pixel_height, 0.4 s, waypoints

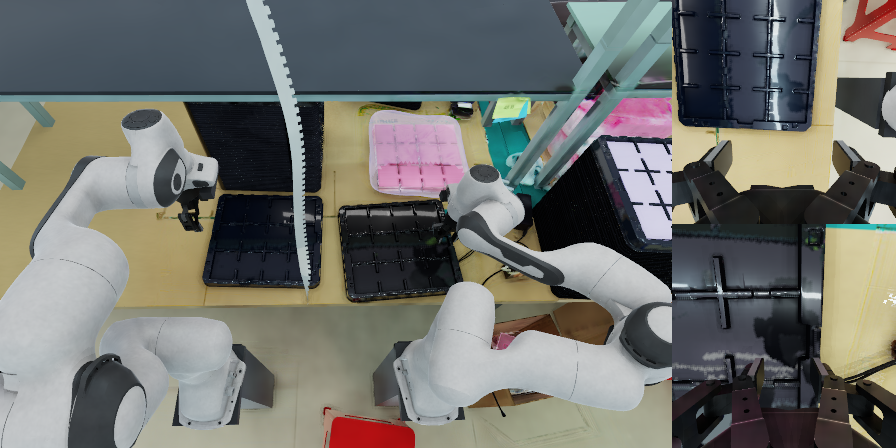R 375 1053 539, -1 100 -4, 100 1 7, 40. L -333 815 482, 2 100 -1, 3 -1 -100, 85. Camera 1135, 1 87 49, 100 -1 0

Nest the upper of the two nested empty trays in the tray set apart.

R452235078505498499501 L201214320
